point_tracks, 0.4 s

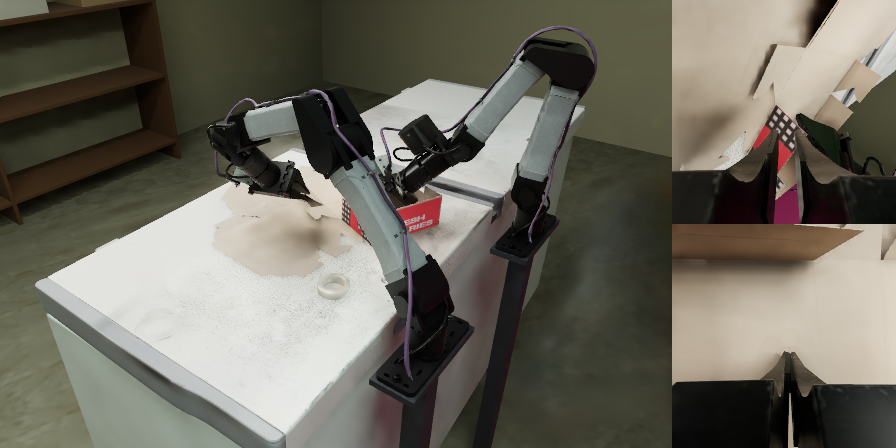R 103 -29 1261, -78 57 27, -37 -76 53, 0. L -77 -65 1218, 39 35 85, 29 -92 25, 13. Camera 651, 0 -86 -52
0: (422.8, 181.3, 1.228)
1: (382.2, 214.9, 1.256)
2: (378.6, 208.5, 1.266)
10: (275.7, 171.7, 1.116)
11: (304.0, 188.3, 1.222)
12: (299.5, 201.7, 1.214)

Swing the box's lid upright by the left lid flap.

0: (424.0, 182.4, 1.229)
1: (384.2, 216.9, 1.257)
2: (380.6, 210.6, 1.268)
10: (259.8, 180.8, 1.190)
11: (292.9, 177.1, 1.293)
12: (282.2, 194.5, 1.304)
